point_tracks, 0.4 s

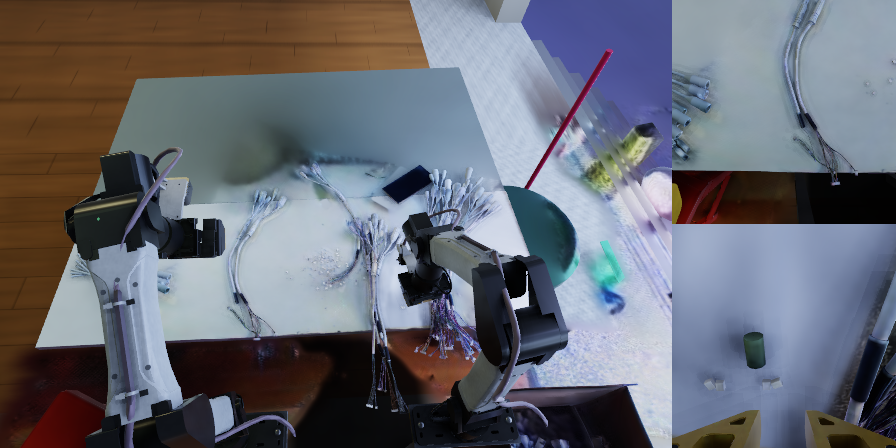R 194 176 937, 1 59 80, 97 -22 14, 18. L -265 30 698, -3 13 99, 100 -4 3, 94. Camera 908, -1 -57 -82
0: (427.4, 273.6, 0.841)
1: (411.0, 300.9, 0.934)
2: (426.2, 296.9, 0.940)
10: (155.4, 234.3, 0.579)
11: (217.2, 239.9, 0.700)
12: (151.3, 242.8, 0.697)

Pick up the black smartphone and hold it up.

0: (427.2, 270.4, 0.836)
1: (409.9, 297.0, 0.931)
2: (425.4, 293.1, 0.937)
10: (155.4, 234.2, 0.579)
11: (217.2, 239.7, 0.700)
12: (151.3, 242.7, 0.696)
